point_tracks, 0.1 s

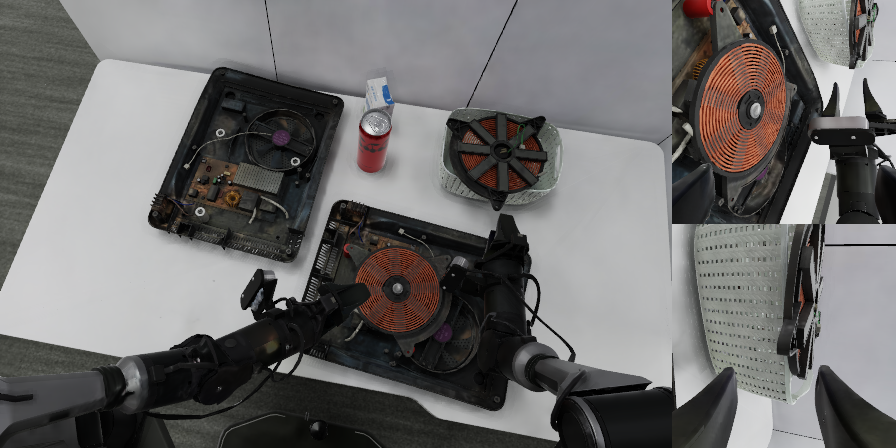R 271 10 794, 17 -80 58, 7 -58 -81, 40. L 12 118 693, 75 -24 62, 43 -53 -73, 87. Camera 859, 0 -35 -94
0: (503.1, 294.0, 0.724)
1: (494.4, 239.9, 0.818)
2: (507.2, 219.0, 0.769)
10: (275.3, 337.9, 0.619)
11: (362.0, 289.8, 0.654)
12: (328.5, 320.3, 0.732)

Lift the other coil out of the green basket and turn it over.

0: (502.7, 292.6, 0.721)
1: (494.5, 237.2, 0.814)
2: (507.6, 216.7, 0.764)
10: (275.1, 337.8, 0.619)
11: (361.9, 289.6, 0.654)
12: (328.3, 320.2, 0.732)
